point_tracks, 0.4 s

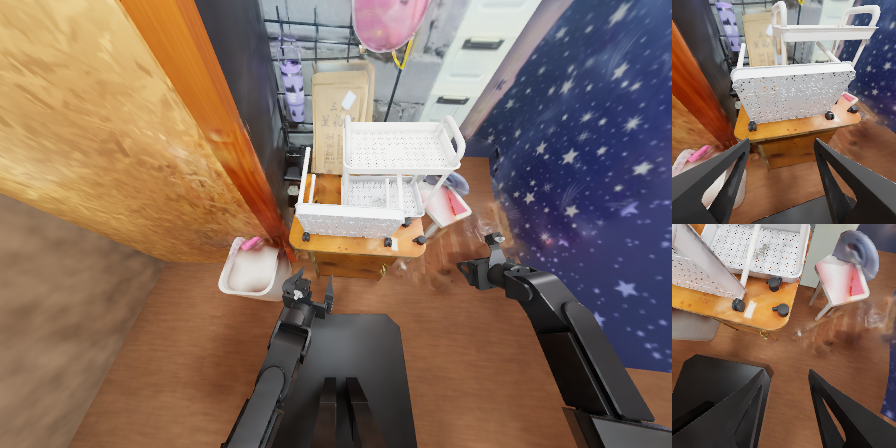R 389 119 553, -10 -7 99, 98 -16 9, 50. L -52 135 496, 24 -64 73, 97 22 -13, 75. Base. Camera 721, 0 -50 -87
0: (510.1, 279.0, 0.433)
1: (457.4, 266.5, 0.549)
2: (479.3, 262.3, 0.556)
10: (298.8, 321.5, 0.408)
11: (333.7, 279.9, 0.490)
12: (299.5, 270.8, 0.502)
base: (0.000, 0.000, 0.000)

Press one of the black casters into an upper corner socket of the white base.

0: (510.0, 278.9, 0.433)
1: (457.4, 266.5, 0.549)
2: (479.1, 262.2, 0.556)
10: (298.9, 321.5, 0.409)
11: (333.6, 279.9, 0.490)
12: (299.7, 270.9, 0.502)
base: (0.019, 0.006, -0.002)
